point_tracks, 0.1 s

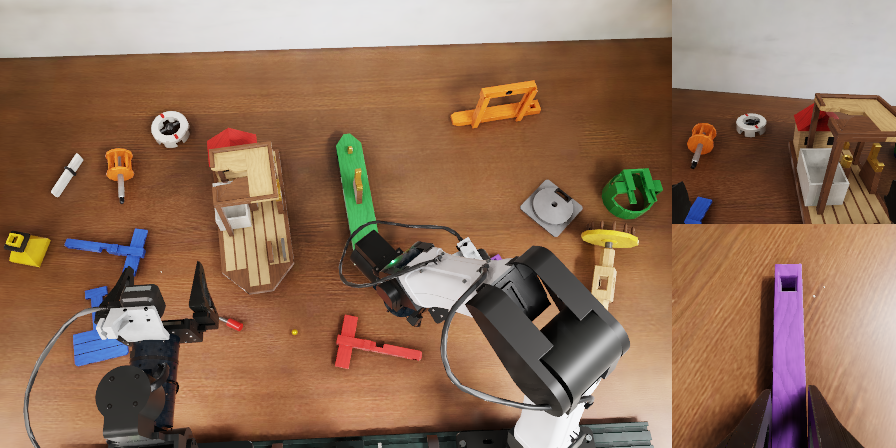R 206 93 930, 61 -4 79, 48 82 -33, 16. L -231 66 746, -4 -89 45, 100 -8 -6, 95. Camera 914, 0 -37 -93
0: (424.4, 289.6, 0.835)
1: (453.5, 270.9, 0.936)
2: (465.4, 289.3, 0.924)
10: (154.2, 364.0, 0.692)
11: (205.9, 270.6, 0.742)
12: (121.6, 276.8, 0.749)

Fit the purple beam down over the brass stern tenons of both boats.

0: (425.0, 287.2, 0.826)
1: (456.7, 272.4, 0.924)
2: (463.4, 282.6, 0.918)
10: (154.2, 364.0, 0.692)
11: (205.9, 270.5, 0.742)
12: (121.6, 276.7, 0.749)
